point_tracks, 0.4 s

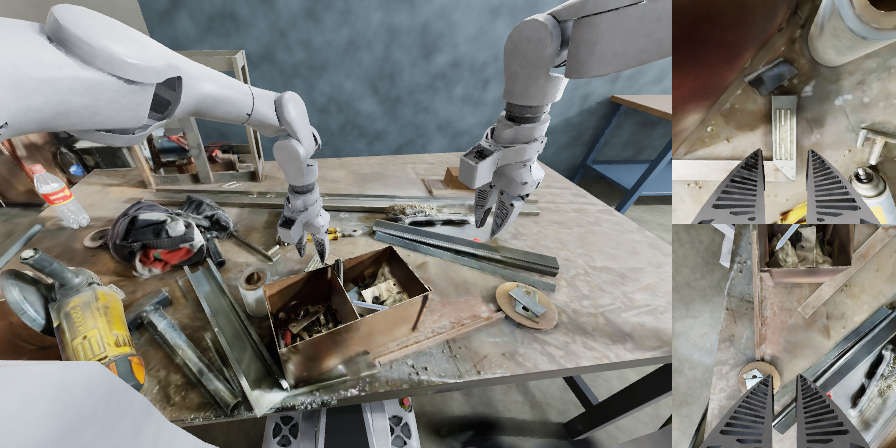R 325 7 578, 15 72 67, -38 -59 72, 29. L -66 90 769, 4 72 69, -91 -26 32, 58. Base. Camera 620, 1 -78 -63
0: (502.9, 180.2, 0.498)
1: (497.4, 234.2, 0.561)
2: (479.4, 220.5, 0.596)
10: (308.4, 225.4, 0.686)
11: (301.0, 251.7, 0.782)
12: (325.2, 259.8, 0.757)
base: (0.000, 0.000, 0.000)

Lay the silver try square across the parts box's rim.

0: (502.8, 180.2, 0.498)
1: (497.6, 234.3, 0.560)
2: (479.1, 220.3, 0.597)
10: (310.0, 234.7, 0.709)
11: (302.4, 259.0, 0.804)
12: (326.4, 267.4, 0.779)
